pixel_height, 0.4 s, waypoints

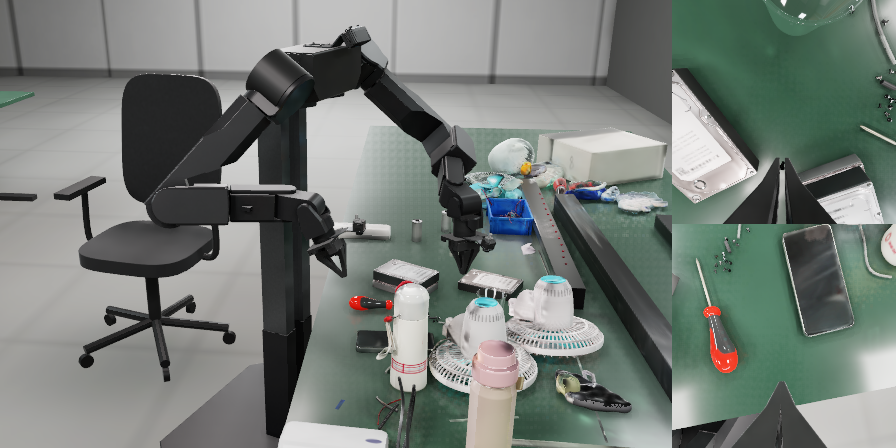R 15 691 1565, 44 89 -13, -29 0 -96, 0. L 322 743 1702, 2 100 -9, -88 -3 -48, 4. Base. Camera 828, 0 34 94, 100 0 0

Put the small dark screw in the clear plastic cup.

R342273137500500500500 L485270122488530492496 B500500500
